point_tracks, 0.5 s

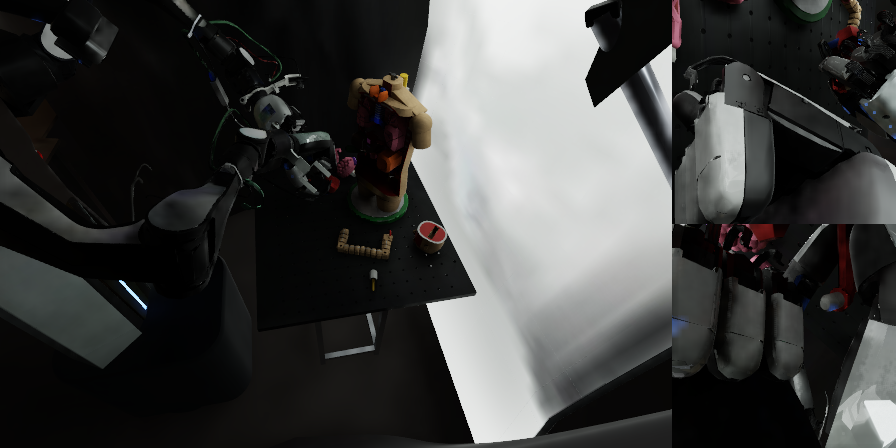R -46 -88 821, -20 57 80, -50 64 -58, 7, tips 52 94 71, 53 62 75, 28 80 14, 41 79 -2, 54 79 -14. L -114 -235 949, 10 58 81, 42 71 -57, 51, tips 38 -113 76, 38 -36 79, 23 -73 15, 37 -72 0, 52 -72 -12. Camera 630, -2 -65 -76
0: (325.6, 150.6, 0.725)
1: (319.8, 184.4, 0.829)
2: (313.7, 190.9, 0.813)
3: (0.052, 0.094, 0.071)
4: (0.053, 0.062, 0.075)
5: (0.028, 0.080, 0.014)
6: (0.041, 0.079, -0.002)
7: (0.054, 0.079, -0.014)
10: (285.3, 102.2, 0.852)
11: (299.6, 147.1, 0.929)
12: (290.5, 132.6, 0.969)
13: (0.038, -0.113, 0.076)
14: (0.038, -0.036, 0.079)
15: (0.023, -0.073, 0.015)
16: (0.037, -0.072, 0.000)
17: (0.052, -0.072, -0.012)

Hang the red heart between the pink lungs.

0: (323.7, 157.1, 0.705)
1: (327.1, 197.2, 0.798)
2: (322.8, 202.3, 0.786)
10: (288.4, 91.1, 0.792)
11: (303.1, 144.1, 0.844)
12: (295.9, 131.4, 0.900)
17: (0.053, -0.072, -0.012)
